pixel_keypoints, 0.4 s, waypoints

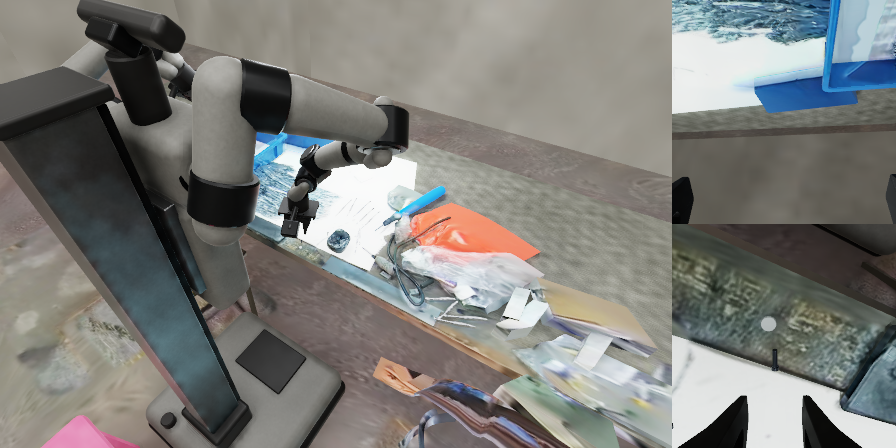R -102 17 1039, -1 72 70, -99 -13 11, 25. L -318 -310 925, 31 27 91, -82 -41 40, 89. Camera 775, 0 -72 -69

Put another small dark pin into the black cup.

R462478522475525520456522520 L344275500
